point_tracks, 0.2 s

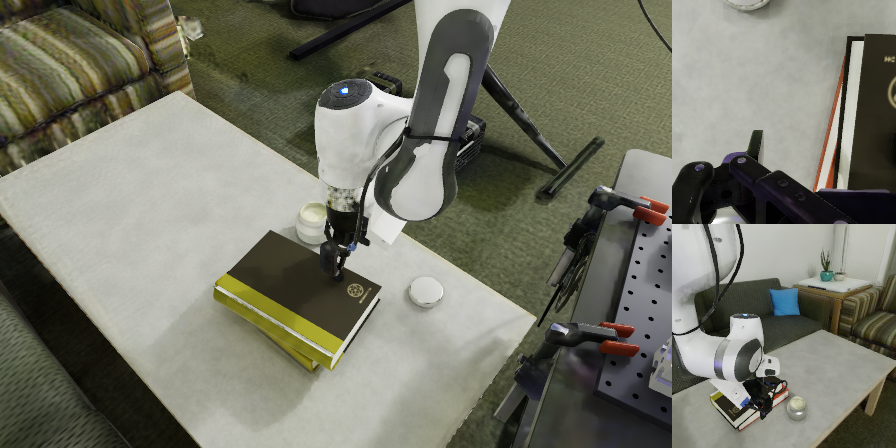R 29 67 860, 5 68 73, -54 63 -55, 89. Camera 771, 0 -67 -75
0: (349.7, 214.9, 0.772)
1: (367.2, 241.5, 0.890)
2: (335.5, 282.7, 0.829)

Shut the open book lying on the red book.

0: (346.6, 201.8, 0.755)
1: (363.1, 230.8, 0.873)
2: (330.7, 271.7, 0.812)
